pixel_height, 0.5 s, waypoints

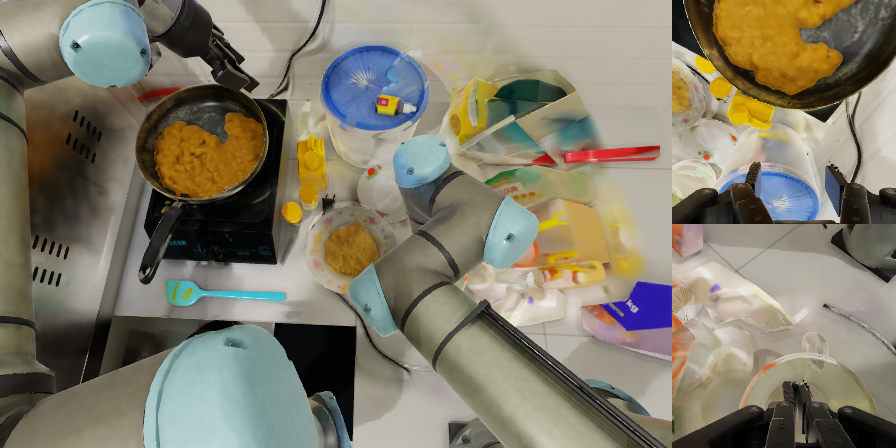R 191 717 141, 30 90 -32, -74 0 -68, 7. L -172 518 454, 37 91 19, -46 0 89, 56. Camera 841, -3 95 33, 100 3 0

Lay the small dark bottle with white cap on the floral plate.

R446276119500501500515 L244072323500500500499
